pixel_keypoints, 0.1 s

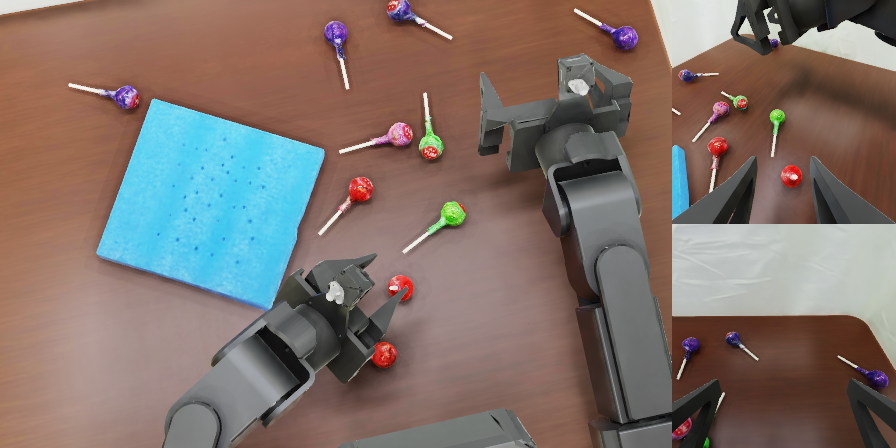R 198 -148 1007, -19 -78 59, 98 -20 6, 99. L 44 53 969, 67 -48 56, 67 72 -18, 41. Camera 1055, 0 -24 -97

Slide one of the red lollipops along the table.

L470679517573610518533547516
